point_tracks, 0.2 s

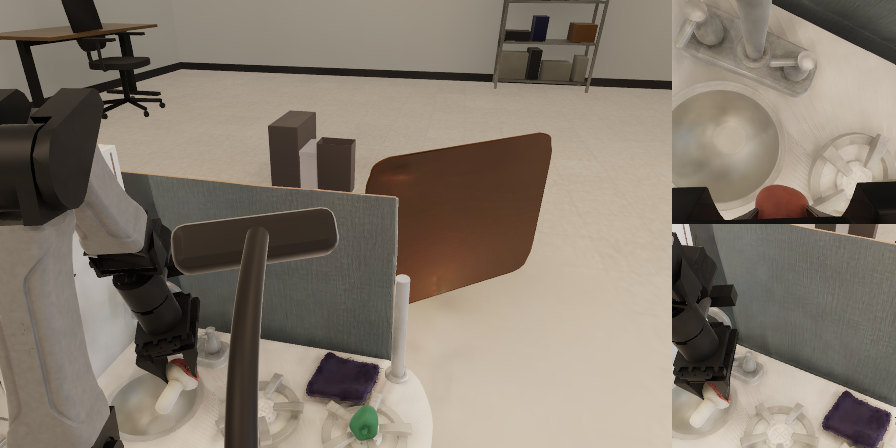R -236 232 722, 10 72 69, 98 -20 6, 35. Camera 616, 0 -89 -45
0: (151.6, 332.3, 0.639)
1: (163.0, 380.2, 0.720)
2: (198.9, 372.5, 0.723)

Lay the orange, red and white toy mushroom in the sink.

0: (151.6, 331.7, 0.639)
1: (165.2, 379.0, 0.721)
2: (196.8, 372.1, 0.723)
